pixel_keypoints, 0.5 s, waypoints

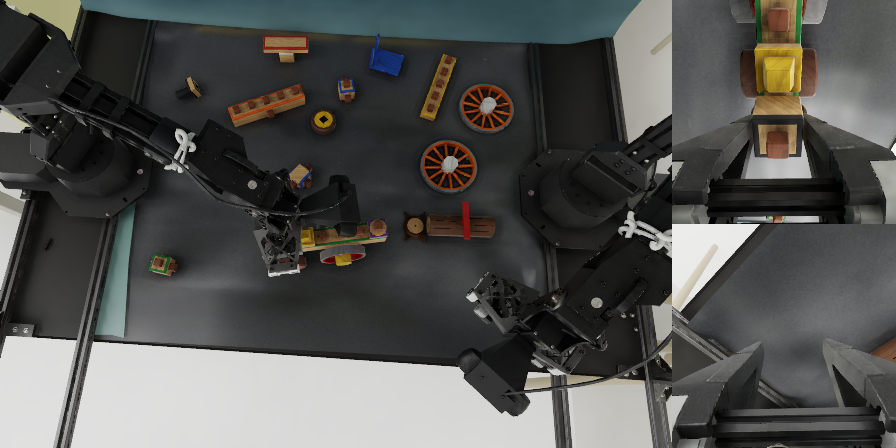R 248 150 635, -1 27 96, -73 -66 18, 43. L -88 21 708, 0 27 96, 14 95 -26, 31. Camera 811, 1 -27 -96

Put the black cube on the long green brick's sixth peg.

R701641500680670500647626500 L438490507449528512448511500
